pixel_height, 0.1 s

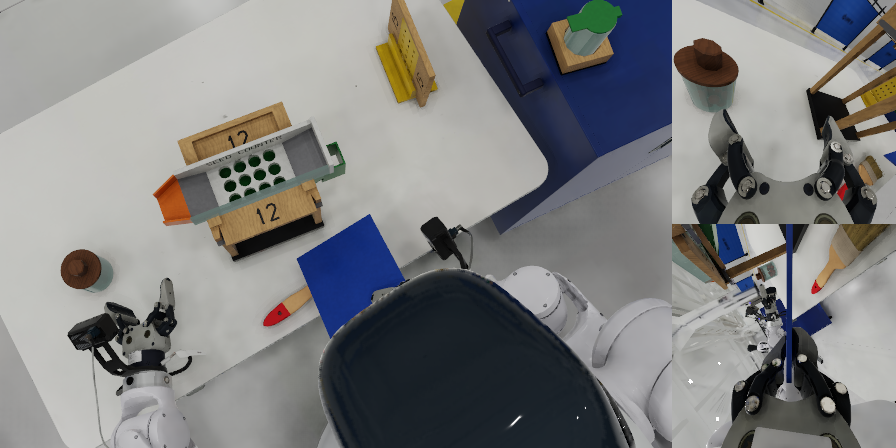R 66 1140 107, -89 45 7, 41 85 -33, 4. L -319 1216 130, -15 24 96, 86 -45 24, 104. Camera 1314, 0 98 19, 100 0 0

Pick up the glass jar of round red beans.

R362308182509502512496 L132292087498498511501
